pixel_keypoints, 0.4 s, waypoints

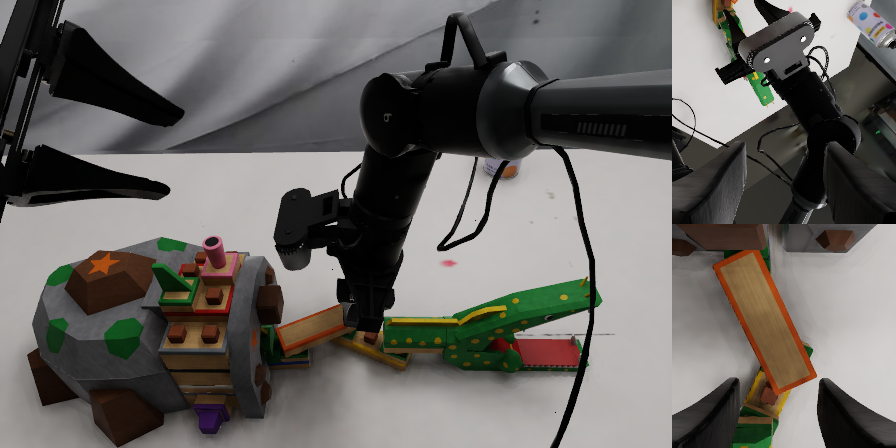R 21 81 485, -14 73 67, 4 -67 74, 43. L -116 -46 275, 78 22 59, 9 -97 24, 44. Camera 471, -5 -73 -68

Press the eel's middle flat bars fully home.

R535506520511671502514577533 L097264499322325497304458501
